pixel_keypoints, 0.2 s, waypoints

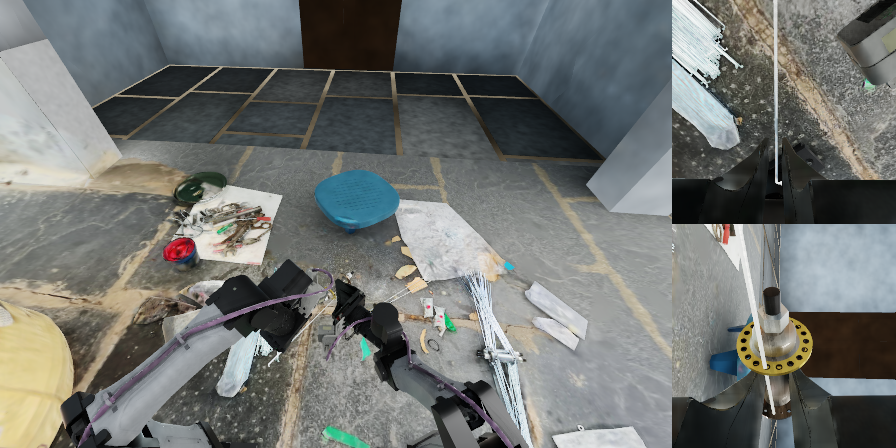R 5 173 754, -75 -43 50, -3 -74 -67, 17. L -115 272 630, 21 50 84, 74 48 -47, 9. Camera 876, 0 -70 -71

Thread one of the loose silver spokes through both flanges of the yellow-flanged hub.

R537631499502596492502590507 L404701432433715445427704441
